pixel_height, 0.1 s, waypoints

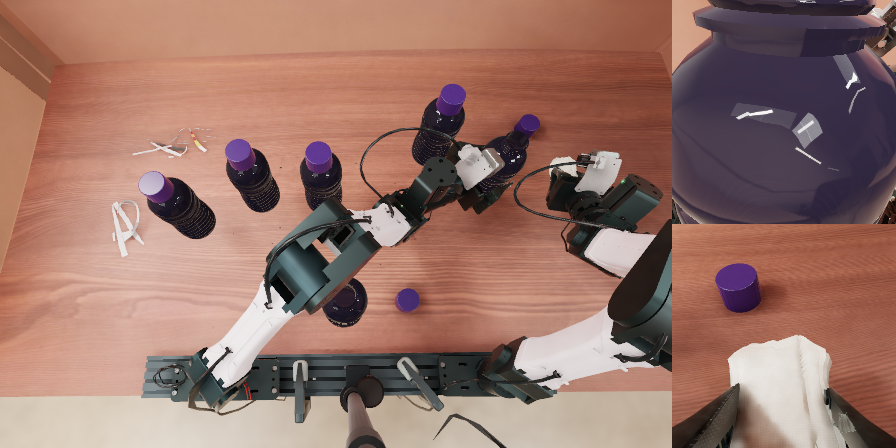R 469 719 339, 12 52 85, 99 3 -15, 45. L 302 679 339, 89 13 44, 44 0 -90, 91. Camera 787, -2 95 31, 100 2 0

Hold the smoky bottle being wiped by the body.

R574166127503501497494 L487175077497499505501
